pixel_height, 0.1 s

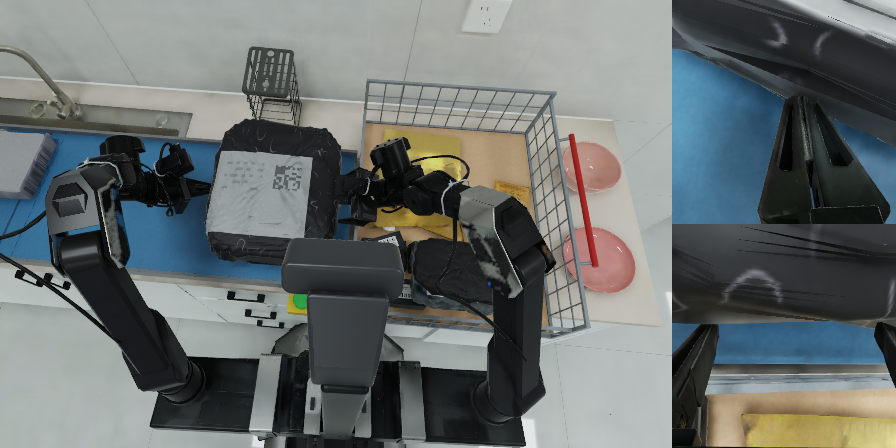R 17 780 408, -68 69 25, 8 -27 96, 86. L -283 766 428, 71 62 33, 41 1 -91, 0. Camera 936, 0 91 41, 100 0 0

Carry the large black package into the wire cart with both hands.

R335196182506494508501 L218188187500508490500
